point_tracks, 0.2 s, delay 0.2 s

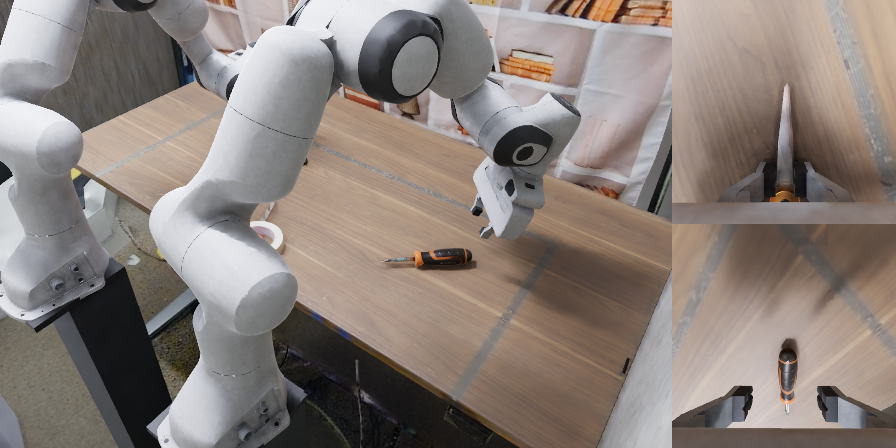R 298 -6 1123, -36 71 60, 5 66 -75, 56. L -182 -221 1522, -1 76 66, 81 -38 44, 14. Camera 845, 1 -75 -66
0: (513.9, 176.0, 1.051)
1: (476.7, 209.1, 1.151)
2: (486.1, 233.4, 1.094)
10: (267.3, 105.6, 1.443)
11: (275.7, 142.4, 1.530)
12: (265.1, 146.2, 1.515)

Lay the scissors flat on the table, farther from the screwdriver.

0: (514.0, 176.1, 1.051)
1: (476.7, 208.9, 1.152)
2: (486.3, 233.7, 1.093)
10: (266.3, 97.7, 1.428)
11: (273.8, 135.7, 1.512)
12: (265.3, 138.7, 1.500)
